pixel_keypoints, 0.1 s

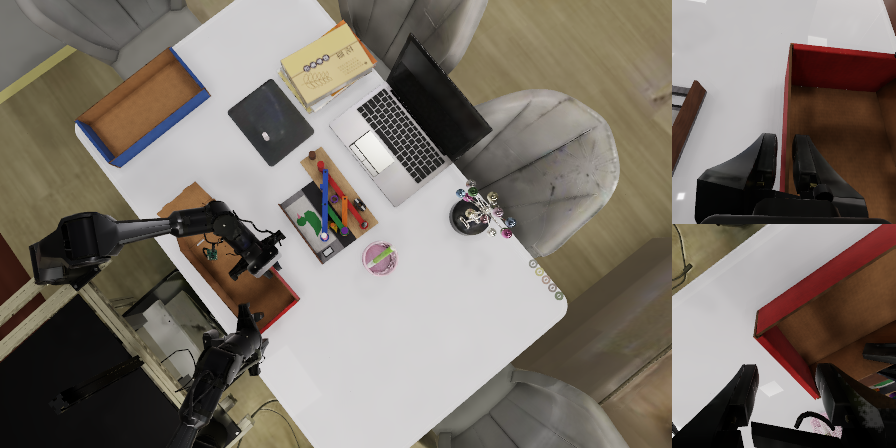R -180 253 946, 19 -6 98, -16 -99 -3, 49. L -164 116 1010, 42 60 68, -75 65 -11, 12. Camera 1063, 0 -9 -100

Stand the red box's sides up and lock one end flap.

R406678491426673495423627491 L408526492426577492444554494
